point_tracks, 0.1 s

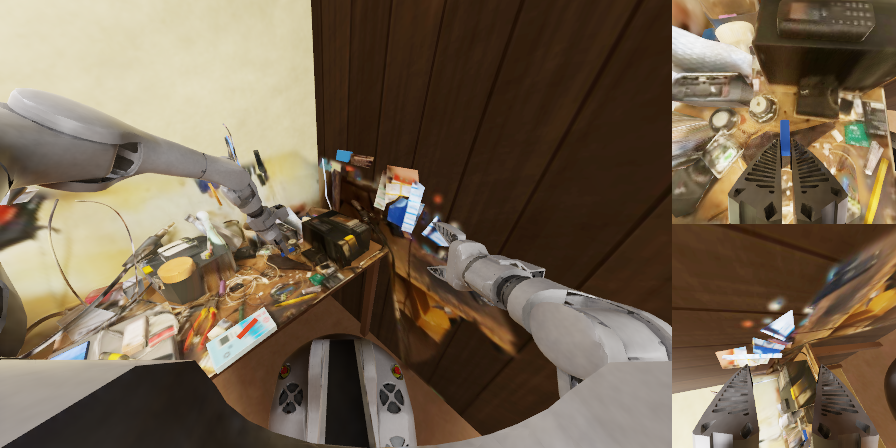R 275 62 525, 0 -17 99, -2 99 17, 119. L -219 120 804, 21 67 71, 76 35 -55, 17. Base. Camera 573, 0 -87 -50
0: (463.2, 262.3, 0.407)
1: (437.1, 221.9, 0.514)
2: (431.9, 269.7, 0.537)
10: (272.3, 234.3, 0.718)
11: (287.5, 254.0, 0.793)
12: (282.2, 250.3, 0.814)
base: (0.000, 0.000, 0.000)

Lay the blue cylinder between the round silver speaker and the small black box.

0: (463.2, 262.3, 0.407)
1: (437.1, 221.9, 0.513)
2: (431.9, 269.7, 0.537)
10: (278.4, 230.6, 0.739)
11: (292.8, 249.3, 0.817)
12: (288.1, 246.5, 0.834)
